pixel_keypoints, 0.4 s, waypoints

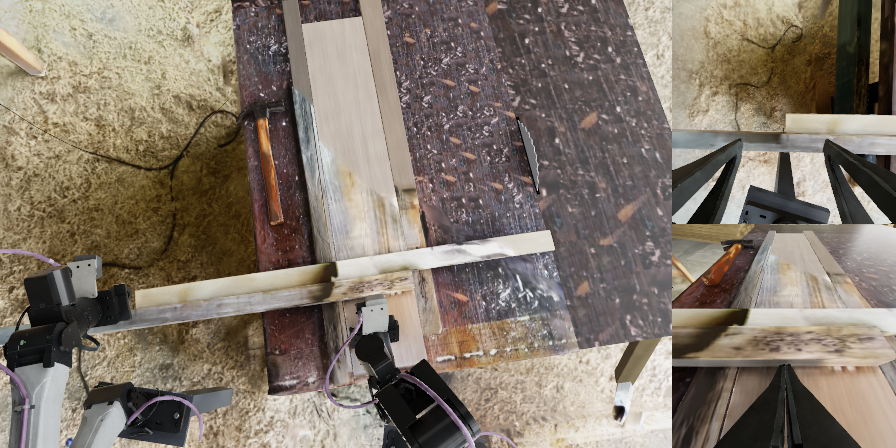R 70 175 1100, -12 -69 71, 99 -15 3, 0. L -454 143 981, -5 -16 99, 99 -15 3, 80. Camera 1137, -1 -28 -96

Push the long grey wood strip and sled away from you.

R539667506525599505534597505 L244639500298602500244614500
